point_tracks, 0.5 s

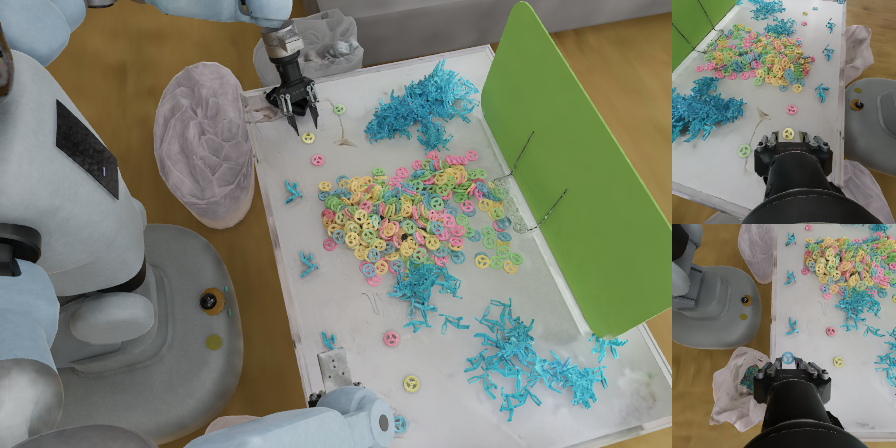R -3 300 902, -7 19 98, 97 -21 11, 29. L -70 -228 1215, 23 77 60, -88 43 -21, 46. Camera 1005, 0 -46 -89
0: (339.2, 403.4, 0.785)
1: (320.5, 396.3, 0.899)
2: (347.5, 389.5, 0.905)
10: (292.8, 81.6, 1.144)
11: (294.3, 134.1, 1.208)
12: (319.1, 123.3, 1.222)

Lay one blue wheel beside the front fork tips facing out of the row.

0: (331.9, 381.1, 0.819)
1: (317.7, 376.3, 0.935)
2: (337.6, 371.3, 0.939)
10: (292.7, 81.7, 1.144)
11: (294.4, 134.0, 1.208)
12: (318.9, 123.4, 1.222)
